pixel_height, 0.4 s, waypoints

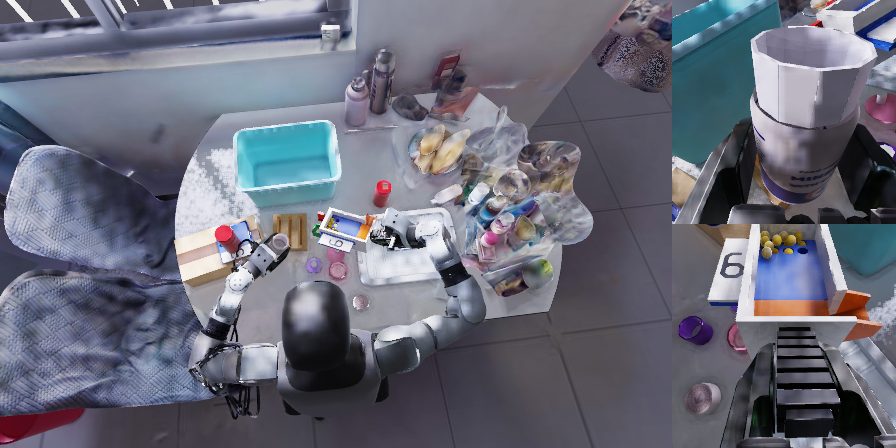R 104 904 330, -75 63 22, 39 15 91, 22. L -155 932 323, 59 27 76, 71 27 -65, 46. Camera 1068, -1 93 37, 100 1 0

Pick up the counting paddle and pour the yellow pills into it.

R376236166500500500478 L283251112495498491454
